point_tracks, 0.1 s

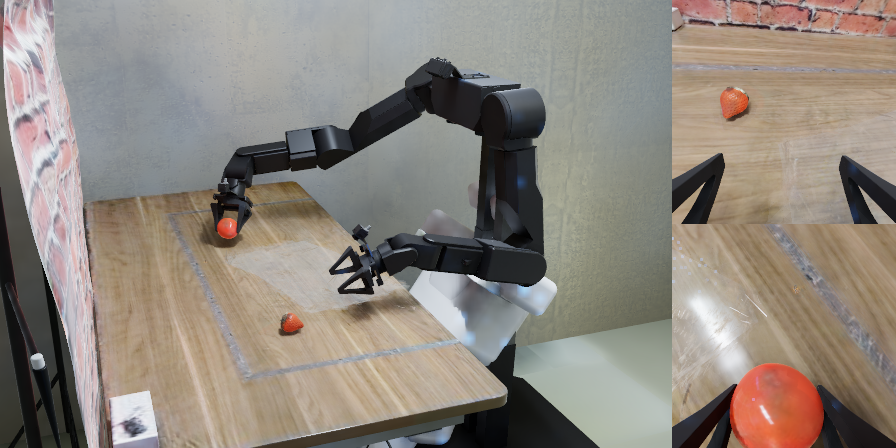R -307 12 2115, -15 95 -29, -97 -9 21, 60. L 6 129 1723, -91 41 -4, -22 -41 89, 89. Camera 792, 0 -94 -34
0: (235.4, 188.7, 2.149)
1: (241.0, 229.4, 2.106)
2: (214.4, 227.0, 2.123)
10: (385.7, 258.2, 1.728)
11: (333.5, 268.9, 1.772)
12: (343.9, 291.1, 1.675)

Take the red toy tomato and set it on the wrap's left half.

0: (247.4, 177.0, 2.137)
1: (243.5, 215.8, 2.090)
2: (229.8, 213.0, 2.092)
10: (386.9, 246.0, 1.709)
11: (336.2, 251.3, 1.770)
12: (339.2, 274.9, 1.671)
